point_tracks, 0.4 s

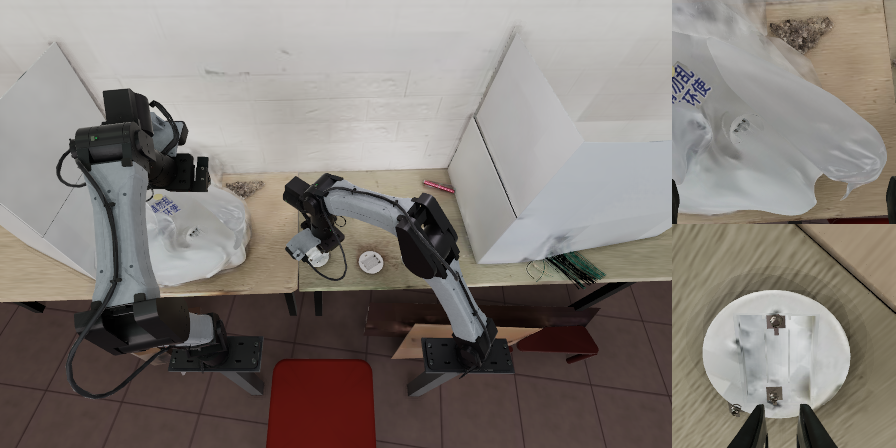R -37 62 946, -4 53 85, -67 -64 37, 17. L -315 -90 714, -2 6 100, 100 1 2, 98. Camera 867, 3 -54 -84
0: (322.7, 223.5, 0.844)
1: (326.9, 251.4, 0.939)
2: (318.1, 242.4, 0.952)
10: (152.8, 167.0, 0.594)
11: (211.3, 180.1, 0.715)
12: (153.0, 179.6, 0.712)

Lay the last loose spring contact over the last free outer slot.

0: (320.2, 226.8, 0.845)
1: (325.1, 254.6, 0.939)
2: (316.3, 245.7, 0.953)
10: (152.8, 167.0, 0.594)
11: (211.3, 180.1, 0.715)
12: (153.1, 179.6, 0.712)
